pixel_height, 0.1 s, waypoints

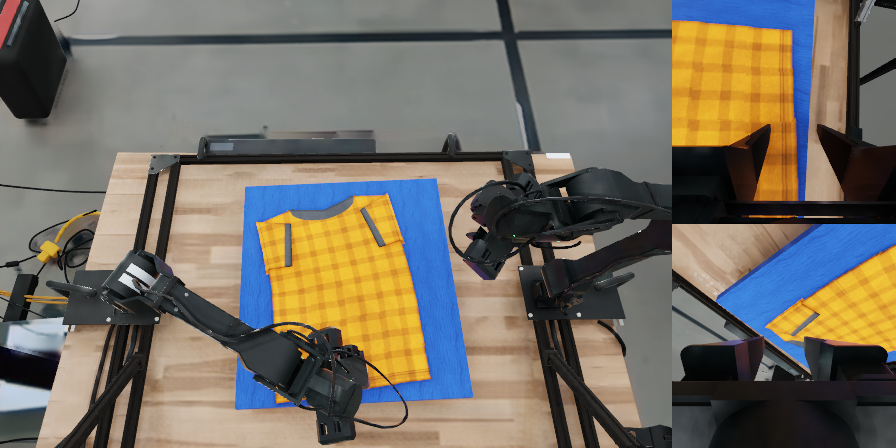R 248 737 354, -37 85 36, -58 9 -81, 36. L 17 891 101, 47 88 1, 14 -6 -99, 53. Camera 1019, -1 90 44, 100 1 0

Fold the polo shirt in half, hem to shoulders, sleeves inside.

R478228282501501500501 L349389124500500500497
